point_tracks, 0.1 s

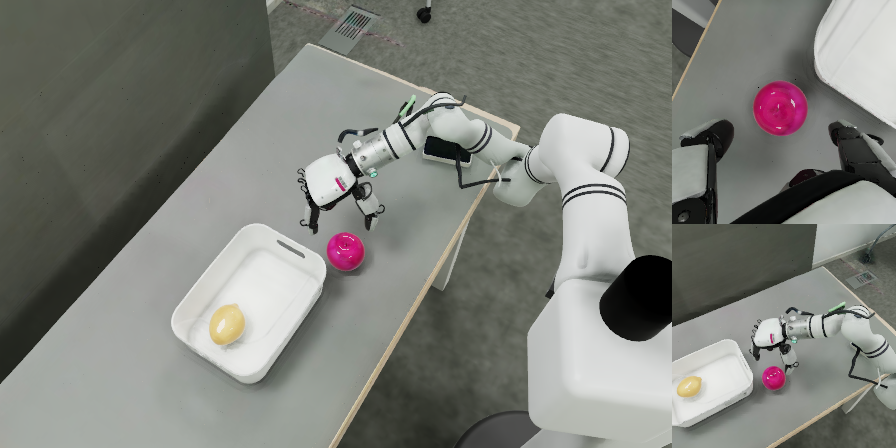R 8 4 1211, 8 66 75, -100 6 5, 91, tips 39 11 147, 39 129 156, 9 70 85, -9 71 80, -29 73 76. Camera 1143, 0 -53 -85
0: (335.1, 183.2, 1.121)
1: (368.0, 224.1, 1.208)
2: (312.4, 227.7, 1.214)
3: (0.039, 0.011, 0.147)
4: (0.039, 0.129, 0.156)
5: (0.009, 0.070, 0.085)
6: (-0.009, 0.071, 0.080)
7: (-0.029, 0.073, 0.076)

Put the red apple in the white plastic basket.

0: (336.6, 198.2, 1.150)
1: (370.5, 237.3, 1.236)
2: (313.7, 241.0, 1.243)
3: (0.039, 0.012, 0.147)
